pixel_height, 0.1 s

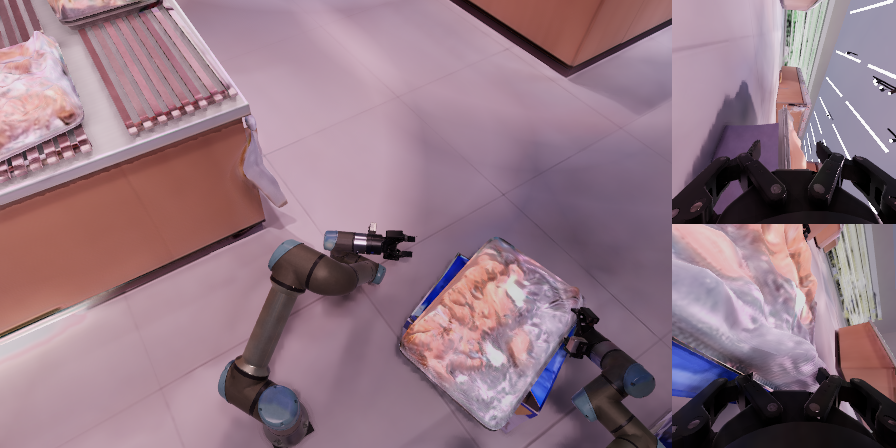R 711 1356 584, -13 57 81, 21 -78 59, 88. L 265 1392 884, 100 0 -9, 0 -100 6, 87. Camera 1600, -1 82 58, 100 1 0

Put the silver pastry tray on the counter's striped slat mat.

R559316243500499500500 L414247208500500500500
